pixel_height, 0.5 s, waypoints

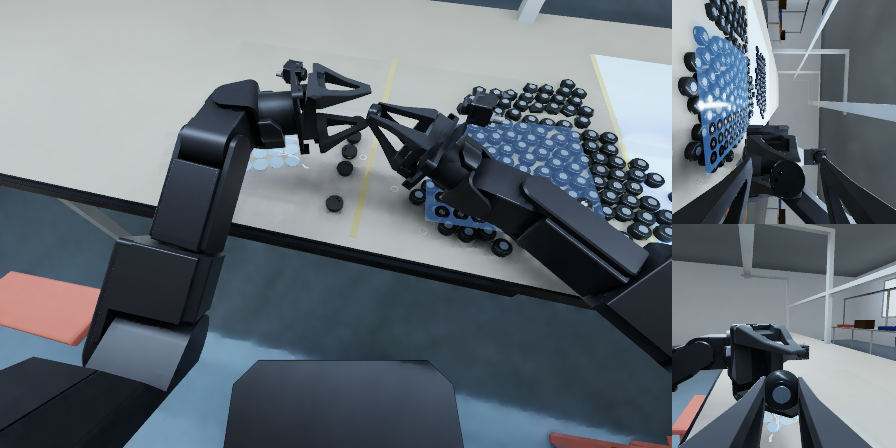R 60 277 324, -83 -33 45, 47 0 88, 24. L 35 279 345, 99 -1 11, -1 -100 0, 53. Base. Camera 422, 0 87 50, 100 0 0

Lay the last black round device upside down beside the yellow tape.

R384110152501502500490 L369112143500500500501 B500500500
